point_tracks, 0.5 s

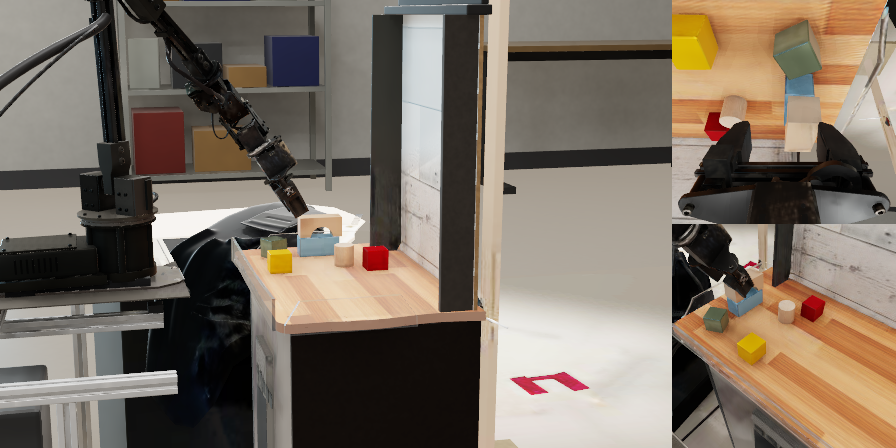R -61 -29 1519, 53 81 26, -21 -17 96, 55. Camera 357, -1 -98 -20
0: (249.2, 136.0, 1.488)
1: (298.8, 207.7, 1.483)
2: (289.9, 200.3, 1.555)

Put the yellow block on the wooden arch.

0: (256.2, 130.9, 1.442)
1: (291.7, 213.8, 1.436)
2: (284.0, 204.1, 1.509)
